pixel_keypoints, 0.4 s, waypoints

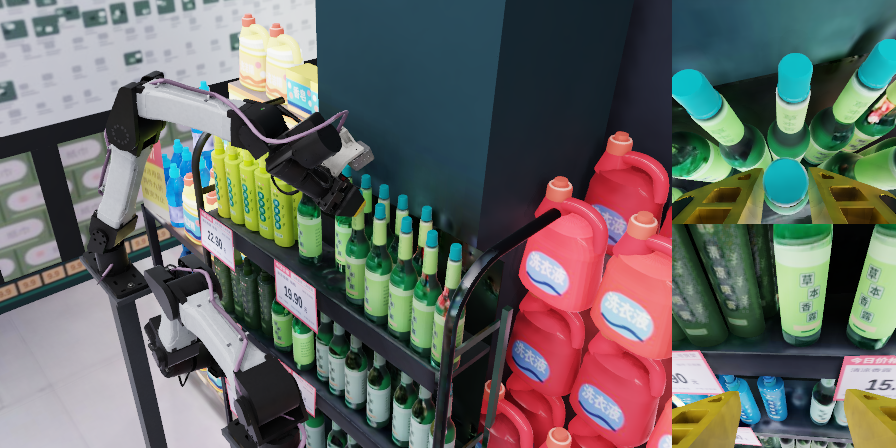R -229 280 1478, 65 -6 76, 72 38 -59, 56. L 35 -38 1166, 70 37 61, 45 44 -78, 23. Camera 796, -1 -85 -52

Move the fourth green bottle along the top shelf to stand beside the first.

R358700497395670492412691493 L469416488519462498514455483
